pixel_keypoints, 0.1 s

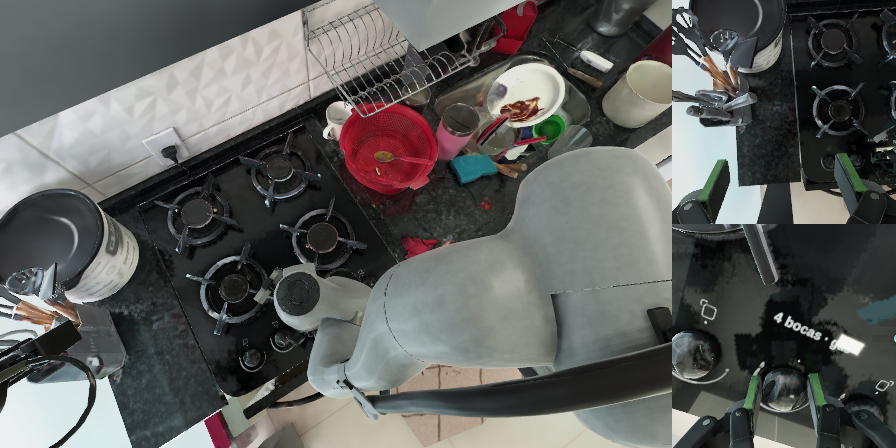R -58 229 869, 0 36 93, 52 -80 31, 40. L -374 154 448, -22 -4 97, 87 -47 18, 85. Camera 904, 0 -36 -93

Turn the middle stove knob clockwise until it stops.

R474635500474649509480639493
